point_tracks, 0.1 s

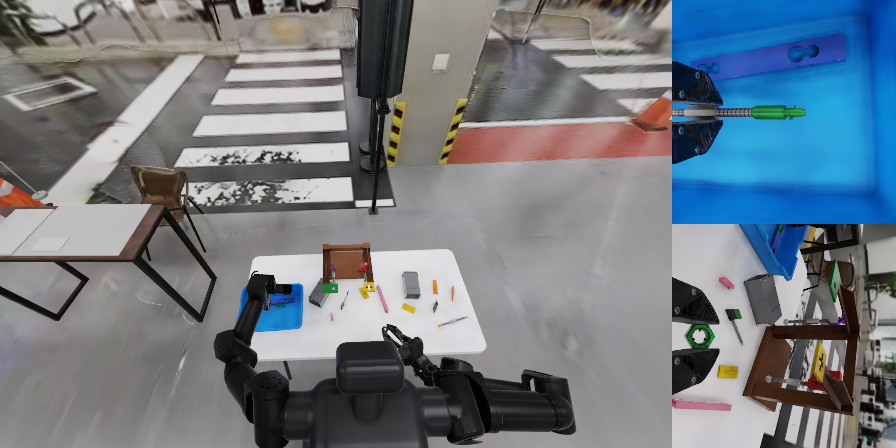R 213 445 1148, -49 -35 80, 84 -44 32, 22. L -346 418 1378, -10 68 72, 0 73 -69, 13. Camera 1376, -3 -65 -76
0: (406.5, 350.4, 1.053)
1: (382.8, 332.6, 1.142)
2: (390.5, 327.0, 1.155)
10: (265.3, 294.9, 1.291)
11: (266.9, 309.7, 1.367)
12: (268.1, 303.7, 1.389)

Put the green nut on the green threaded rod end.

0: (408.6, 347.5, 1.045)
1: (385.4, 330.7, 1.137)
2: (388.8, 327.6, 1.144)
10: (266.0, 295.4, 1.263)
11: (270.0, 308.3, 1.347)
12: (270.4, 304.4, 1.360)
